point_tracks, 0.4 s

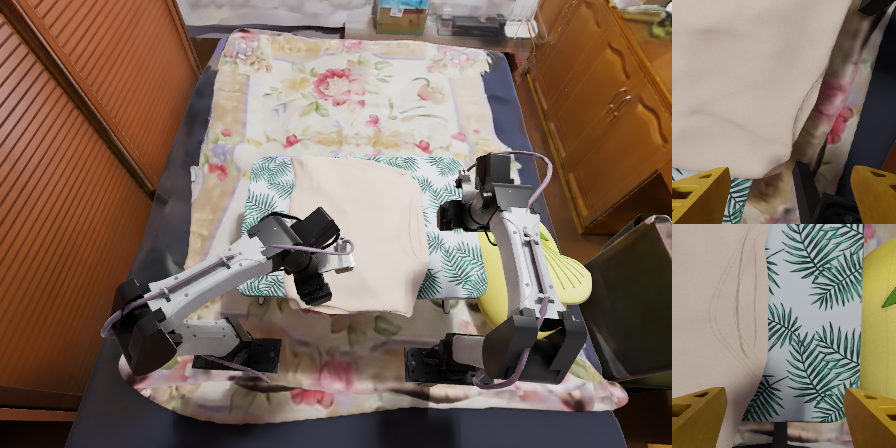R 296 -8 838, 0 13 99, 100 0 0, 65. L -41 130 811, 26 45 86, 31 80 -51, 68. Camera 1198, 0 -50 -87
0: (480.5, 212.5, 0.719)
1: (442.1, 220.5, 0.838)
2: (478.0, 220.7, 0.837)
10: (300.2, 261.9, 0.708)
11: (323.7, 297.8, 0.788)
12: (313.0, 263.9, 0.834)

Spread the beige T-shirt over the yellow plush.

0: (465.7, 215.1, 0.761)
1: (433.8, 224.7, 0.879)
2: (463.4, 224.6, 0.879)
10: (275.2, 249.2, 0.688)
11: (306.5, 284.1, 0.773)
12: (285.7, 249.0, 0.818)
